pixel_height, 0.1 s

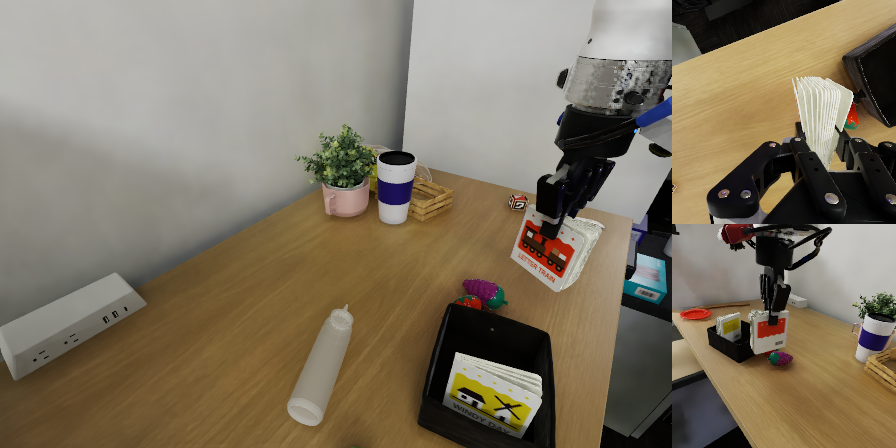R 307 266 390, -1 100 -1, -86 -2 -51, 32. Camera 443, -2 54 84, 100 3 0

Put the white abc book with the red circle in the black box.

R553233187501481499468
